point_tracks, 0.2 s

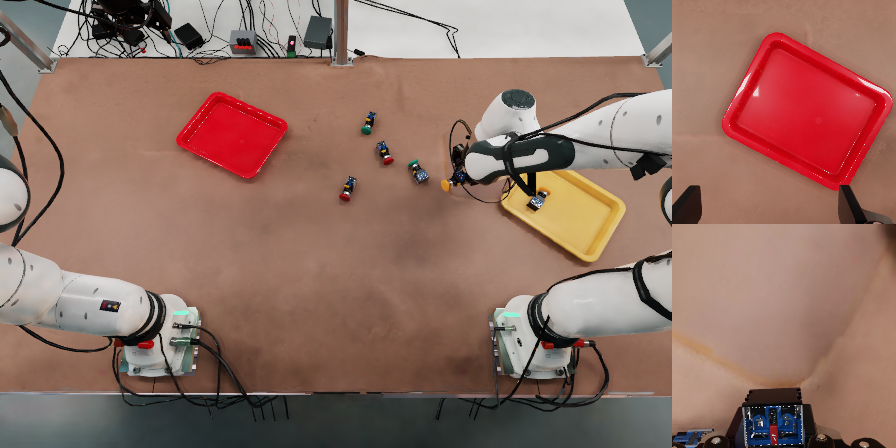R 391 -147 1051, 1 36 93, 47 82 -32, 38. L -442 -436 804, 5 23 97, 100 -3 -5, 88. Camera 1034, -1 -34 -94
0: (475.2, 156.2, 0.939)
1: (455.3, 170.0, 1.060)
2: (466.2, 184.3, 1.042)
10: (117.6, -2.2, 0.687)
11: (173.8, 41.1, 0.801)
12: (130.1, 43.4, 0.806)

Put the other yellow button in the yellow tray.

0: (507.2, 157.8, 0.921)
1: (487.1, 175.9, 1.037)
2: (491.1, 180.9, 1.030)
10: (117.6, -2.2, 0.687)
11: (173.8, 41.0, 0.801)
12: (130.1, 43.3, 0.806)
